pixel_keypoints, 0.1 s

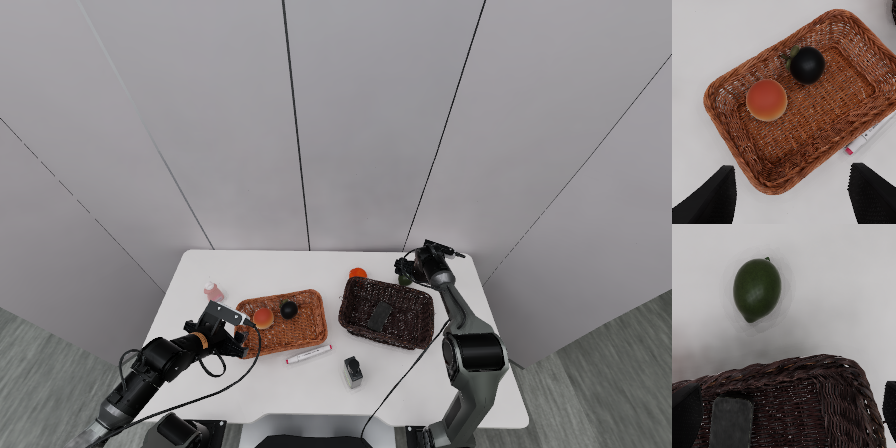R 266 173 928, 14 42 90, 90 32 -29, 100. L -263 273 736, 21 13 97, 92 31 -24, 64. Camera 1000, 1 -66 -75

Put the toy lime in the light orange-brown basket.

R582556552562562546597582546 L347701471397677481364661476
